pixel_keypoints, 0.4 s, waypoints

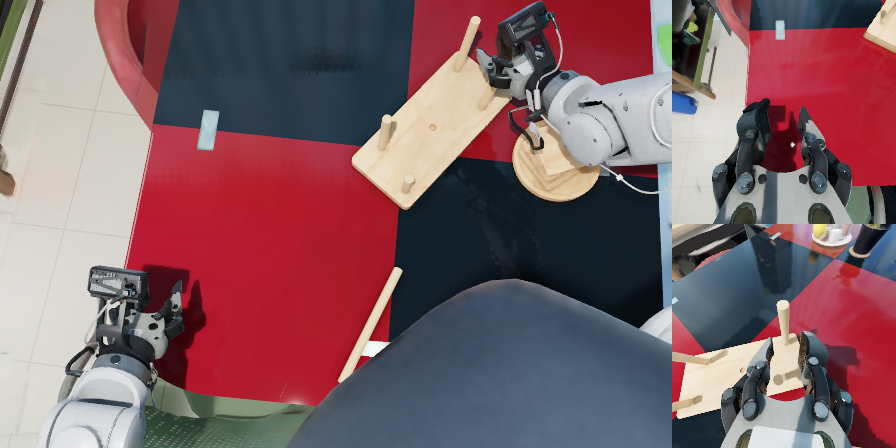R 251 -287 970, -51 -62 59, 83 -53 16, 35. L -255 93 874, 10 -63 77, 99 11 -3, 35. Camera 997, 0 -27 -96

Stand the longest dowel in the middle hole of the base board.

R680364412625334456661319452 L299691500349597500309591500
